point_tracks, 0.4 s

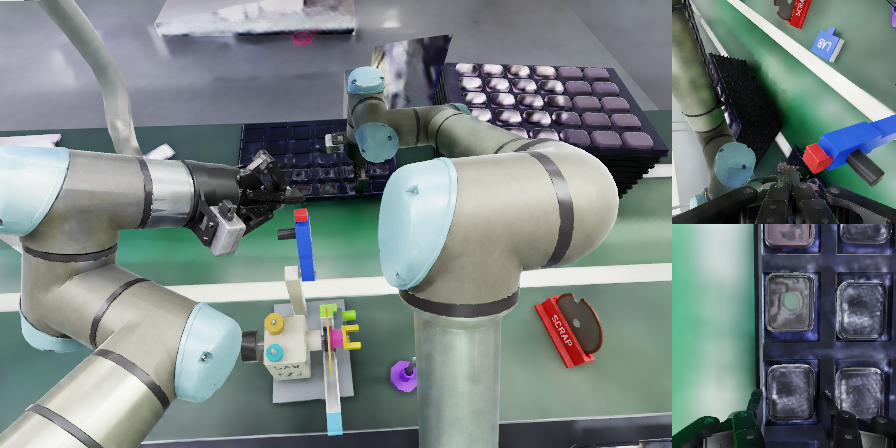R 62 -112 965, 0 56 83, -7 -83 56, 48. L -65 -41 525, 66 -4 75, -45 78 43, 2. Camera 770, 0 -56 -83
0: (361.5, 151.1, 0.866)
1: (360.1, 192.7, 0.946)
2: (357.4, 173.9, 0.984)
10: (219.6, 194.6, 0.435)
11: (289.6, 202.4, 0.530)
12: (295.4, 190.3, 0.520)

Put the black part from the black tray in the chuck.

0: (361.2, 153.6, 0.873)
1: (359.1, 188.9, 0.964)
2: (358.0, 181.3, 0.980)
10: (219.6, 194.6, 0.435)
11: (289.5, 202.3, 0.530)
12: (295.3, 190.4, 0.521)
